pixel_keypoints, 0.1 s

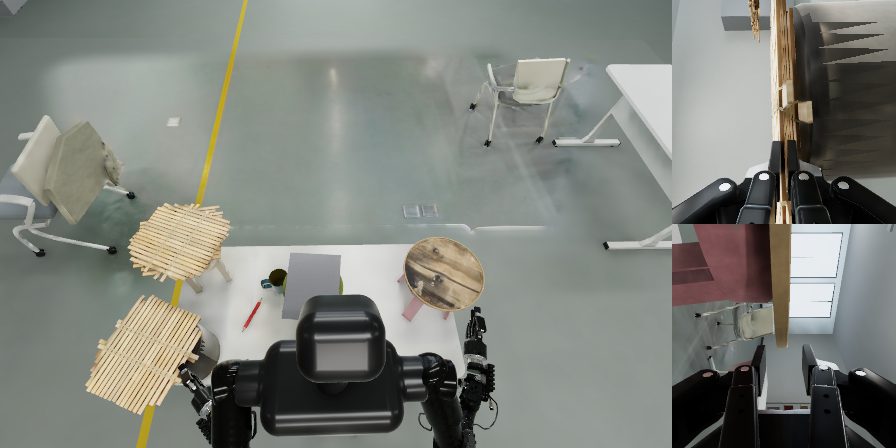R 506 317 1200, 23 -83 51, 2 -52 -85, 31. L -502 474 1091, -72 -53 45, 6 60 80, 7. Camera 1431, 2 -52 -85

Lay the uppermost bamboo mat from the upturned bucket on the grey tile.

R638680500635635504642626496 L374739511352702500351701507
